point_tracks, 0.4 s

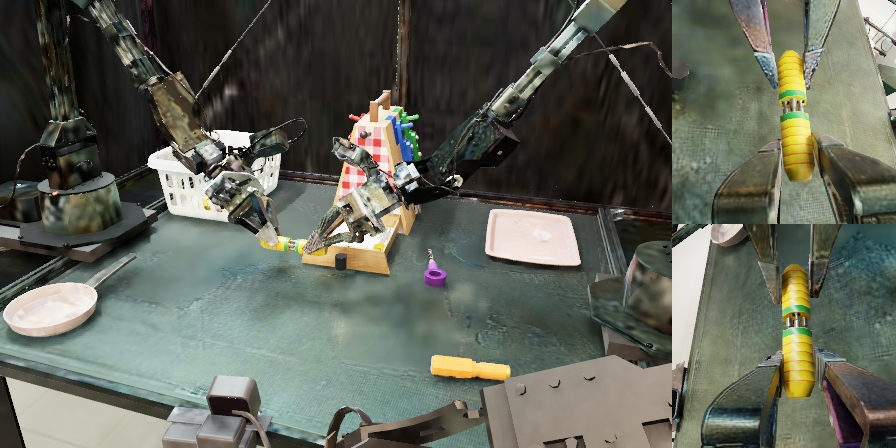R -30 31 795, -87 47 16, 26 15 96, 19. L -92 22 814, 67 69 -29, -28 -13 -95, 19. Camera 432, 0 -92 -40
0: (389.5, 205.6, 0.776)
1: (310.9, 244.6, 0.777)
2: (318.9, 247.5, 0.814)
10: (222.7, 183.9, 0.849)
11: (267.7, 237.3, 0.795)
12: (278.1, 240.3, 0.833)

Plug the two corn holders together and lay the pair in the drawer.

0: (379.1, 203.9, 0.780)
1: (303.2, 243.8, 0.789)
2: (307.5, 245.3, 0.808)
10: (222.8, 184.0, 0.849)
11: (270.3, 238.1, 0.805)
12: (275.7, 239.6, 0.824)
